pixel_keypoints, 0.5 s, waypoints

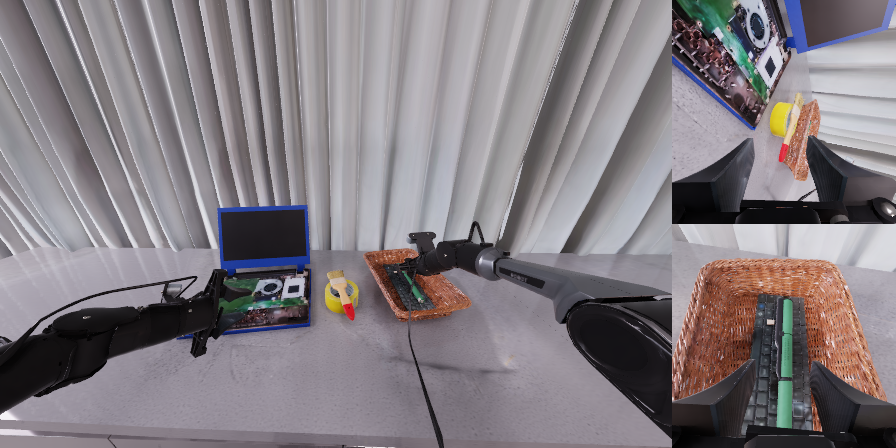R 256 148 613, -3 39 92, 100 -5 5, 48. L -210 178 421, 47 16 87, 26 -97 3, 48. Camera 472, 0 -93 -37

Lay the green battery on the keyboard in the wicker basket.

R602547455569558467592556468 L343641500411594500403643500
